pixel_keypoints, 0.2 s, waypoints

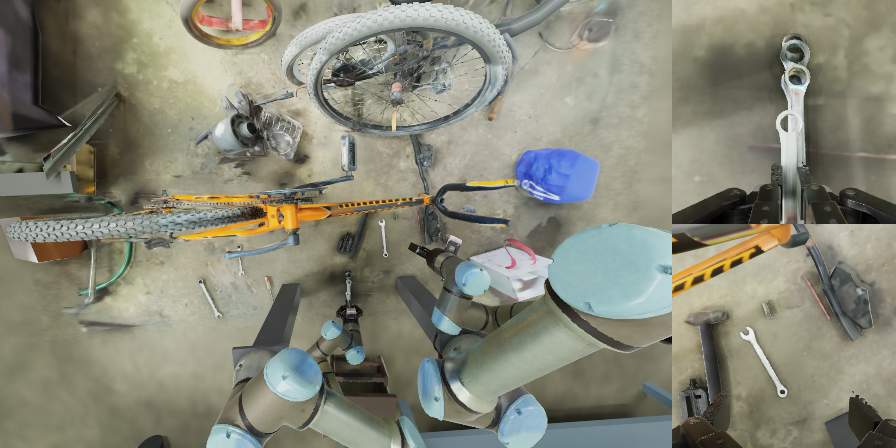R 323 99 901, -4 -13 99, 91 40 9, 88. L 63 406 1241, -3 -37 93, 100 -3 2, 13. Camera 1243, 3 13 -99

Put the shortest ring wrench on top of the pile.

R601553500574532501598547499 L515632512515607511512608511
